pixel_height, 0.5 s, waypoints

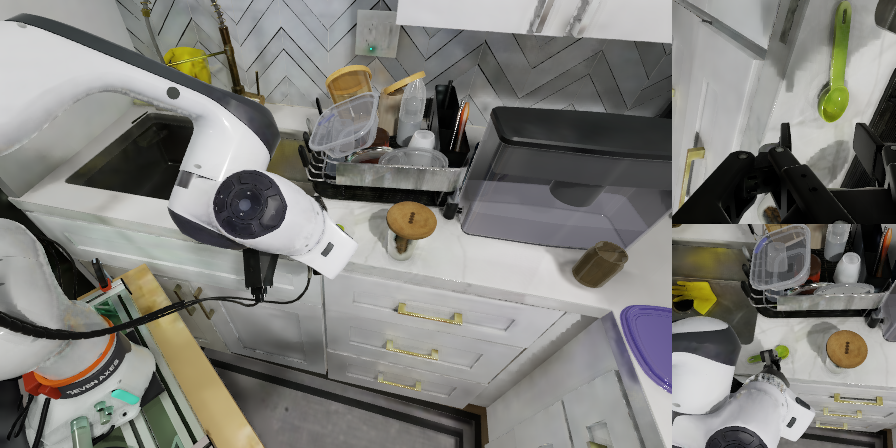R -17 494 416, 19 81 55, -11 -54 84, 49. Camera 782, 0 73 68, 100 0 0

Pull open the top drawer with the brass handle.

R353276235521523490496
